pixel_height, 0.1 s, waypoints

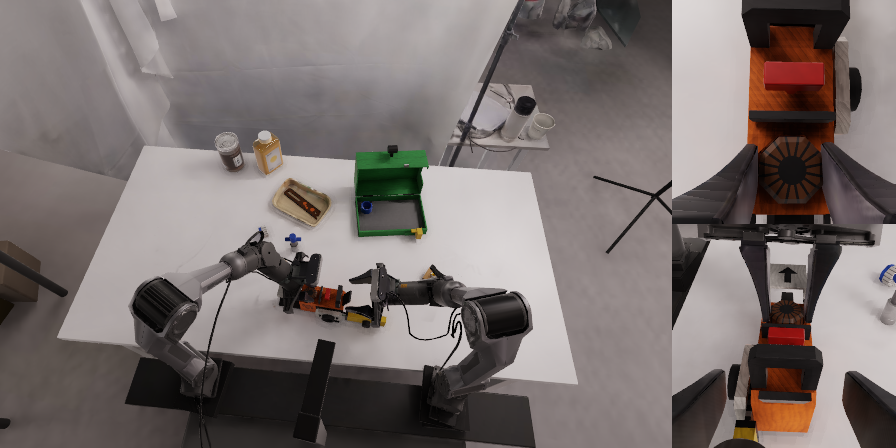R 50 941 346, -88 45 13, 14 -1 99, 69. L -65 973 364, 49 87 -8, -15 0 -99, 34. Camera 1059, 0 86 51, 100 -1 0

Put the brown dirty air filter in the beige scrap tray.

R353295118500500499501 L309290102500499500466
